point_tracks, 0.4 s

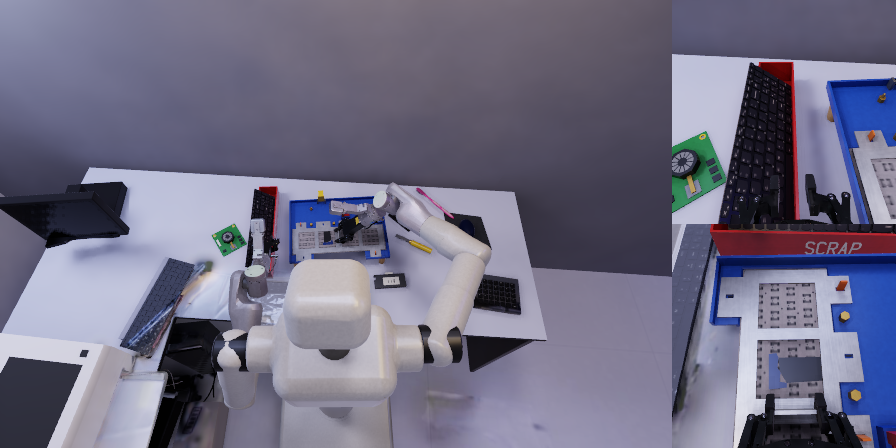R 10 40 1363, -64 43 64, -6 -86 51, 38. L -247 55 1314, -5 -46 89, 100 -5 3, 25. Camera 1288, 0 -51 -86
0: (360.6, 220.9, 1.287)
1: (339.2, 241.8, 1.349)
2: (338.1, 228.1, 1.378)
10: (262.6, 257.5, 1.207)
11: (273.3, 239.0, 1.314)
12: (260.6, 239.7, 1.313)

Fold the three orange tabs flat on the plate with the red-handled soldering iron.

0: (360.3, 220.5, 1.287)
1: (339.0, 242.9, 1.346)
2: (337.8, 226.4, 1.382)
10: (262.6, 257.6, 1.207)
11: (273.4, 239.0, 1.314)
12: (260.5, 239.7, 1.313)
